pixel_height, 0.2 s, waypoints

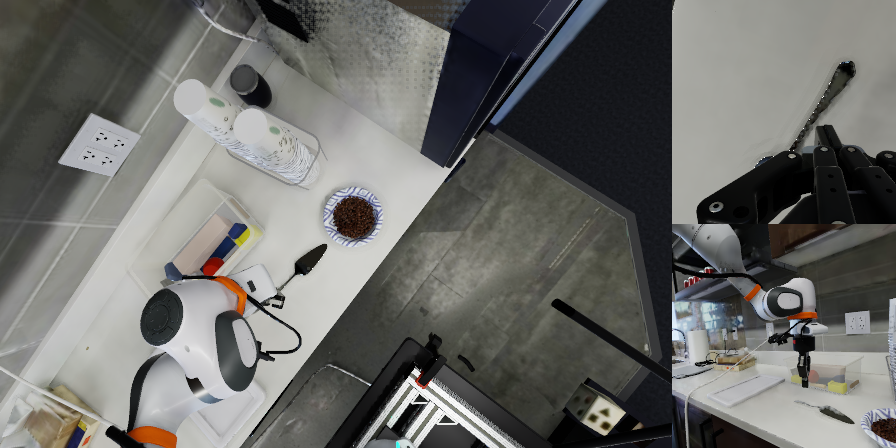R -292 677 -124, 1 100 -8, -97 3 26, 3. Camera 758, -19 98 6, 98 19 0

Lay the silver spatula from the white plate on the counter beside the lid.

R275290068503519500537
